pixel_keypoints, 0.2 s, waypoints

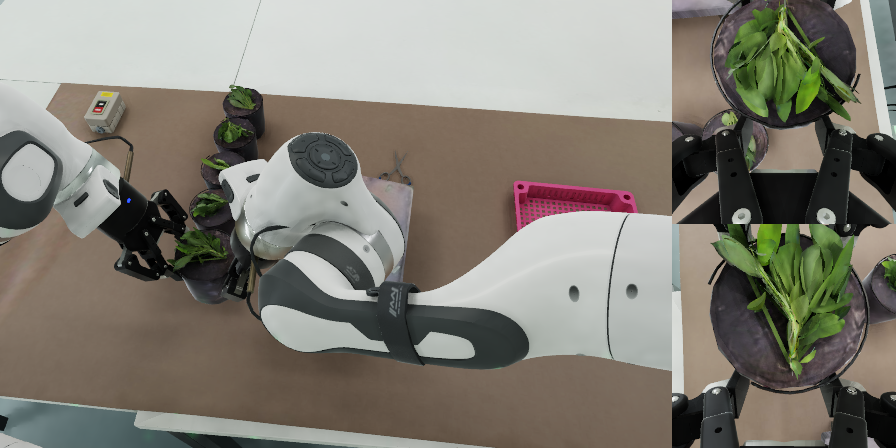R -156 73 746, -42 40 81, 21 -83 51, 56. L -238 57 758, 49 58 65, -21 81 -56, 56. Camera 864, -1 -55 -84

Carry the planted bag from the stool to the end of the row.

R384544505352619497371550503 L275514488326611490346544492
